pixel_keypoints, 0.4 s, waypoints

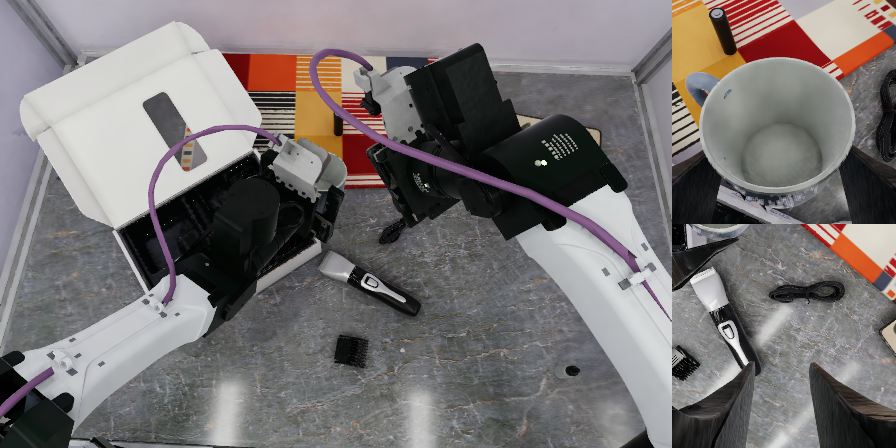R 92 -39 573, -29 -11 95, 82 -55 18, 36. L -26 -56 694, 51 -63 59, 84 51 -19, 71. Camera 757, 0 -35 -94

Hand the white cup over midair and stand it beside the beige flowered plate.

R595457500530472499562437500 L436547435514488412490452407
